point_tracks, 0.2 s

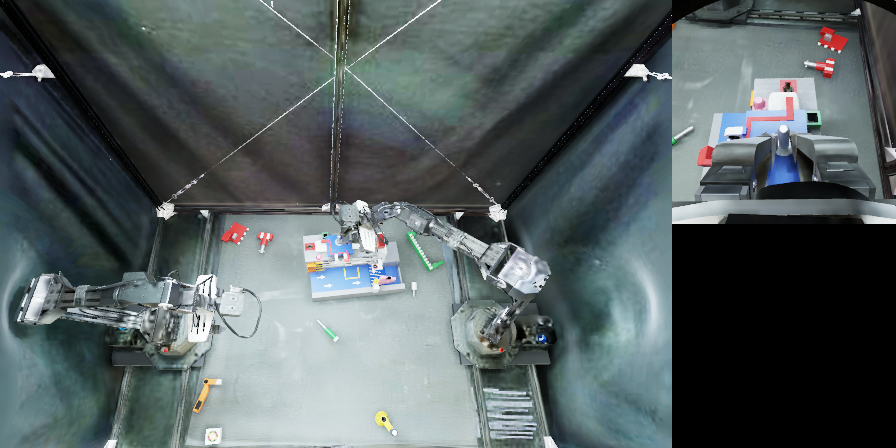R 13 44 1122, -72 37 59, -10 -89 44, 9. L -284 232 953, 27 42 87, 0 -90 43, 48. Camera 1219, 3 -43 -90
0: (371.9, 223.9, 1.052)
1: (341.0, 243.7, 1.116)
2: (339.9, 234.6, 1.129)
10: (194.0, 305.6, 0.849)
11: (224.2, 303.0, 0.968)
12: (220.7, 330.6, 0.938)

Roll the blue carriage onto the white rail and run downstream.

0: (372.1, 223.7, 1.052)
1: (340.8, 241.9, 1.118)
2: (340.1, 235.7, 1.127)
10: (194.1, 305.6, 0.849)
11: (224.2, 303.1, 0.968)
12: (220.7, 330.6, 0.938)
